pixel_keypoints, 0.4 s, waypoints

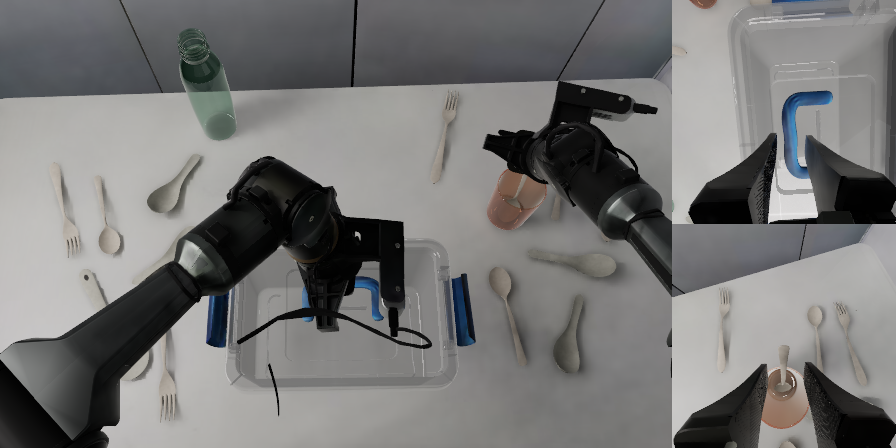R 284 -95 793, 18 -14 97, 95 28 -13, 35. L 8 62 694, 24 36 90, 3 92 -38, 25. Camera 834, 0 -40 -92

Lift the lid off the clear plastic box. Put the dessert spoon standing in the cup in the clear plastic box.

R709400552675387544715404544 L482540553505615543505564544
